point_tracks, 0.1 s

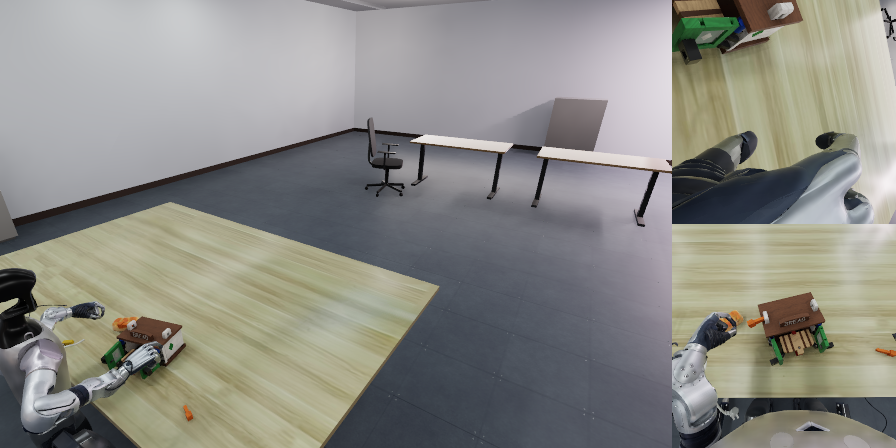R -605 439 1217, 15 26 95, 55 -82 14, 42, tips -2 69 136, 0 124 134, -12 81 87, -26 81 86, -39 85 77. L -935 370 1451, 80 56 22, 12 -50 86, 0, tips 5 88 128, 3 104 129, 12 82 88, 27 82 88, 40 85 79. Camera 1109, 0 -91 -41
0: (131.1, 358.1, 1.102)
1: (150.0, 363.0, 1.212)
2: (161.4, 346.8, 1.221)
3: (-0.002, 0.069, 0.136)
4: (0.000, 0.124, 0.134)
5: (-0.012, 0.081, 0.087)
6: (-0.026, 0.081, 0.086)
7: (-0.039, 0.085, 0.077)
10: (73.7, 301.2, 1.425)
11: (104.1, 314.7, 1.459)
12: (100.8, 318.3, 1.442)
13: (0.005, 0.088, 0.128)
14: (0.003, 0.104, 0.129)
15: (0.012, 0.082, 0.088)
16: (0.027, 0.082, 0.088)
17: (0.040, 0.085, 0.079)

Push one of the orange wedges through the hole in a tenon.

0: (131.0, 358.1, 1.102)
1: (149.7, 363.3, 1.212)
2: (161.6, 346.4, 1.221)
5: (-0.011, 0.081, 0.086)
10: (71.8, 306.4, 1.432)
11: (104.2, 314.8, 1.460)
12: (101.1, 318.7, 1.444)
17: (0.040, 0.086, 0.079)
